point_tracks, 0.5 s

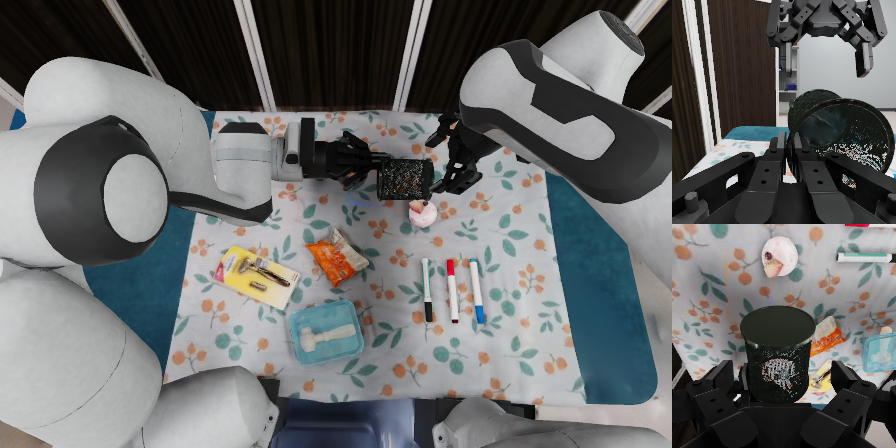R 176 -105 701, -42 32 85, 0 94 -35, 85. L 89 -127 778, 100 1 2, -1 94 -35, 5. Camera 890, -2 -35 -94
0: (482.0, 131.4, 0.599)
1: (430.5, 141.0, 0.719)
2: (435.7, 192.2, 0.683)
10: (320.6, 160.1, 0.776)
11: (380.5, 166.5, 0.774)
12: (380.1, 155.5, 0.782)

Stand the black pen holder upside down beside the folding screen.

0: (480.0, 129.6, 0.604)
1: (428.1, 138.9, 0.723)
2: (432.7, 189.6, 0.687)
10: (320.1, 160.3, 0.777)
11: (379.8, 165.6, 0.776)
12: (379.5, 156.9, 0.783)
